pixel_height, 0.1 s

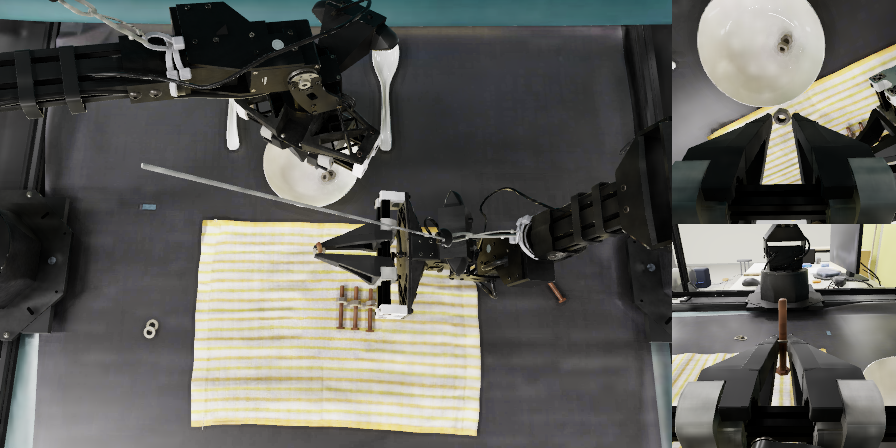R -15 698 164, -99 -12 1, 1 1 100, 4. L -34 661 273, 1 100 -1, 87 -1 -49, 13. Camera 797, -1 96 27, 100 1 0

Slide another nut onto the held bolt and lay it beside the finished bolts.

R328252099500500500496 L315163165502522495487
